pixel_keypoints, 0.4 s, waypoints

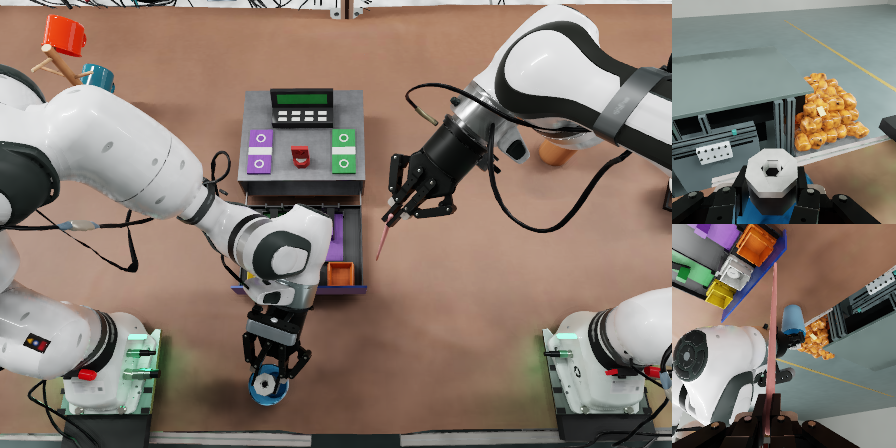R 88 -9 696, -58 69 43, 64 72 -28, 7. L -136 310 851, -28 95 16, -94 -30 13, 40. Camera 1033, -1 -36 -93

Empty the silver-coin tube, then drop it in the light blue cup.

R608408500551484499560498502 L446653500412727501448747499
